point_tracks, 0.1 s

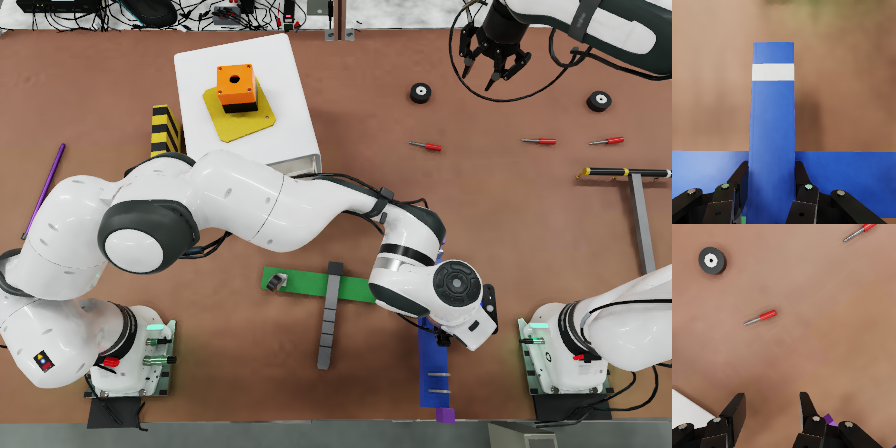R 295 -302 832, -6 42 90, 81 55 -21, 49. L 235 215 909, 17 38 91, -5 93 -37, 39. Camera 1039, -1 -36 -93
0: (503.6, 28.2, 0.723)
1: (463.8, 70.3, 0.839)
2: (493.1, 86.3, 0.824)
10: (443.6, 309.4, 0.799)
11: (440.4, 332.4, 0.898)
12: (439.3, 305.9, 0.920)

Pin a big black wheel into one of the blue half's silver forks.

0: (503.6, 28.2, 0.723)
1: (463.6, 70.3, 0.839)
2: (493.2, 86.4, 0.825)
10: (438.0, 319.4, 0.838)
11: (435.7, 332.9, 0.942)
12: (436.9, 324.4, 0.949)
